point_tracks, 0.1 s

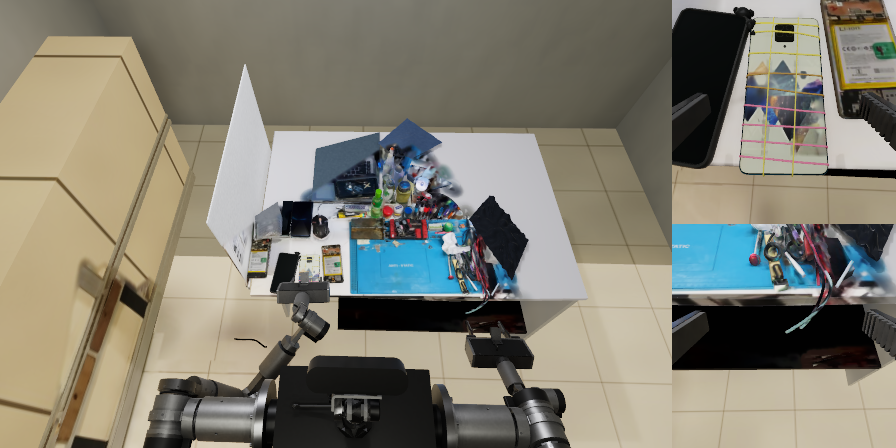R 456 311 1233, 5 -35 94, 100 1 -5, 92. L -100 193 1389, 1 -16 99, 100 -2 -1, 88. Camera 1346, -1 -54 -84
0: (496.4, 349.5, 1.121)
1: (465.4, 324.2, 1.236)
2: (502.3, 325.0, 1.230)
10: (304.5, 291.0, 1.270)
11: (322.9, 279.3, 1.388)
12: (291.8, 280.0, 1.389)

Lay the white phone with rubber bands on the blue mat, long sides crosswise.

0: (496.4, 349.5, 1.121)
1: (465.4, 324.2, 1.236)
2: (502.4, 325.0, 1.230)
10: (304.9, 291.6, 1.279)
11: (322.6, 280.1, 1.397)
12: (292.7, 280.8, 1.398)
